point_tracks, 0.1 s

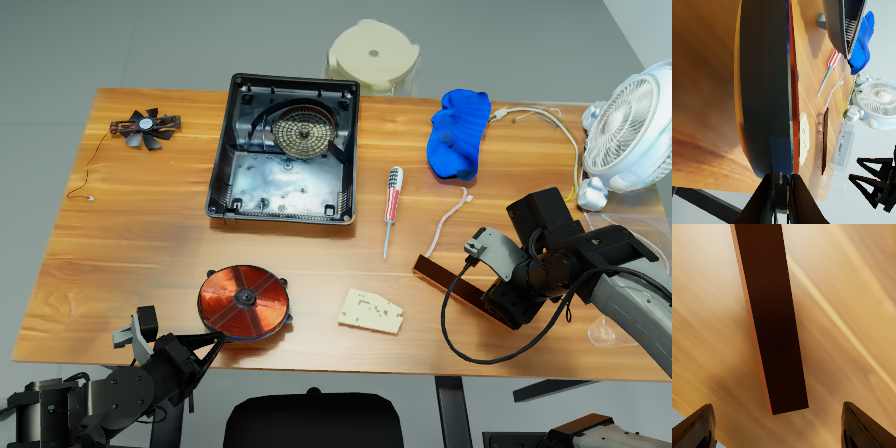R 267 110 751, -8 30 95, 67 -69 27, 64. L -182 177 713, 60 -35 72, 36 -69 -63, 9. Camera 818, 4 -45 -89
0: (540.7, 278.5, 0.637)
1: (488.6, 312.6, 0.739)
2: (518.7, 274.0, 0.762)
10: (144.6, 388.8, 0.626)
11: (217.4, 336.0, 0.704)
12: (213.6, 346.3, 0.722)

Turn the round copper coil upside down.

0: (540.7, 278.5, 0.637)
1: (488.5, 312.7, 0.739)
2: (518.8, 273.8, 0.762)
10: (143.0, 387.9, 0.620)
11: (216.1, 336.4, 0.700)
12: (213.5, 343.5, 0.712)
